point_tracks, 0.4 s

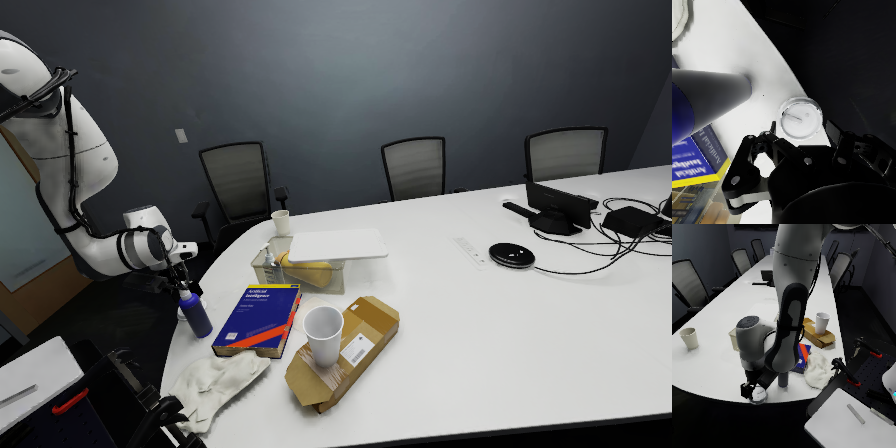R -487 264 820, 11 89 45, -94 -6 35, 87. Camera 590, -11 -88 -46
0: (173.9, 275.0, 0.765)
1: (200.8, 306.6, 0.801)
2: (177.1, 301.1, 0.838)

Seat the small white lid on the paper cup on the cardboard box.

0: (175.9, 277.9, 0.773)
1: (202.5, 309.0, 0.808)
2: (179.0, 303.5, 0.846)
